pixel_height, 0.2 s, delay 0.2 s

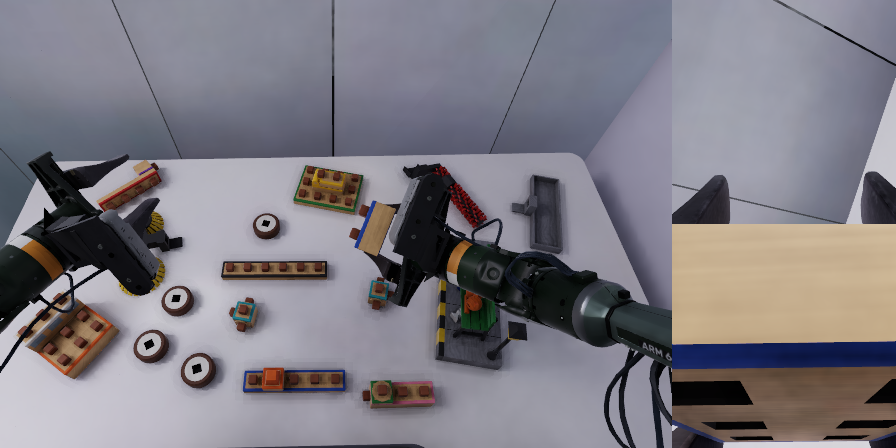R 68 519 330, -61 48 63, 37 -53 76, 63. L -257 421 340, 38 23 90, 37 85 -38, 59. Camera 704, 0 83 55, 100 0 0

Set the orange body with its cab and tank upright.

R360247195513473503460 L175209280500528493501
